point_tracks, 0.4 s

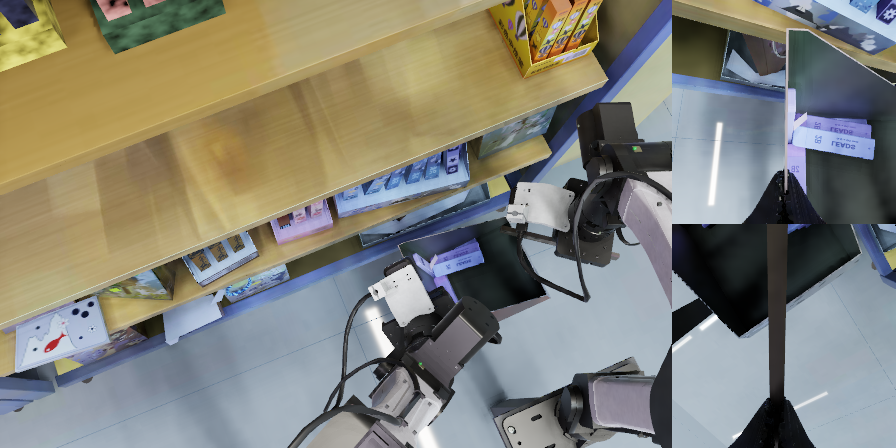R 308 24 984, -1 32 95, 25 -91 32, 5. L 124 101 1062, 5 -44 90, 84 -47 -27, 2. Camera 1470, 0 -25 -97
0: (598.5, 211.5, 0.871)
1: (565.6, 250.5, 0.981)
2: (568.4, 233.4, 0.988)
10: (427.4, 343.2, 0.955)
11: (428.6, 291.1, 1.059)
12: (415.4, 297.8, 1.065)

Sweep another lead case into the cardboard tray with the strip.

0: (591.4, 234.0, 0.952)
1: (560.3, 259.2, 1.066)
2: (568.2, 248.7, 1.070)
10: (419.2, 362.6, 1.029)
11: (406.8, 310.7, 1.133)
12: (394.7, 315.4, 1.134)
